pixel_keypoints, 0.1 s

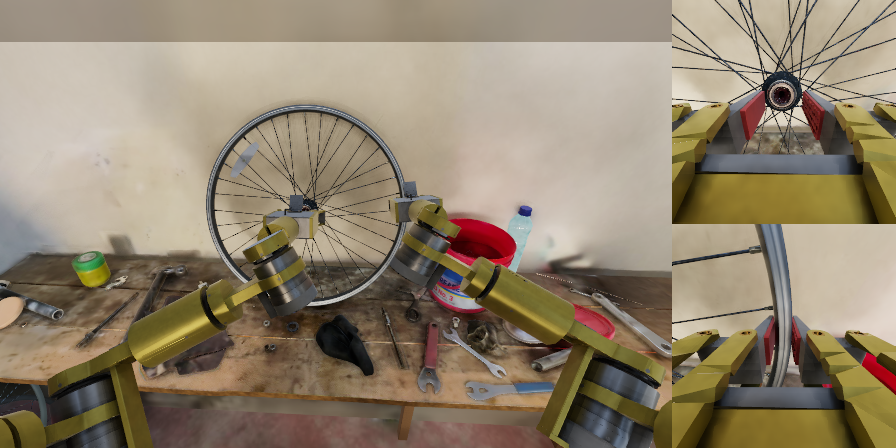R 172 -58 817, 6 -16 99, 99 -9 -7, 16. L -77 -24 779, 5 -16 99, 100 2 -5, 42. Base. Camera 641, 0 -86 -52

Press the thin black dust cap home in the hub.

R574474499560467498571465499 L460496499482486499454485499
